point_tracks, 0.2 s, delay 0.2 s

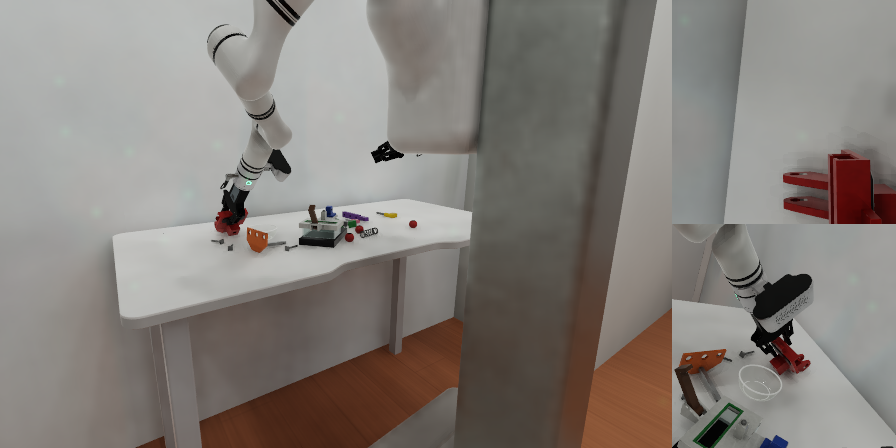R 116 -191 976, -90 40 16, -12 -59 80, 23. L -299 -24 965, -48 58 65, 50 80 -34, 33. Camera 273, 0 -97 -24
0: (417.4, 137.4, 0.957)
1: (378.9, 159.5, 0.958)
2: (375.6, 152.9, 0.993)
10: (241.5, 187.1, 0.886)
11: (232.3, 222.9, 0.956)
12: (224.6, 207.8, 0.974)

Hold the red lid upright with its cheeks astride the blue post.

0: (417.4, 137.5, 0.956)
1: (378.9, 159.6, 0.958)
2: (375.5, 152.8, 0.993)
10: (241.6, 187.6, 0.887)
11: (230.3, 219.7, 0.961)
12: (226.2, 211.4, 0.971)
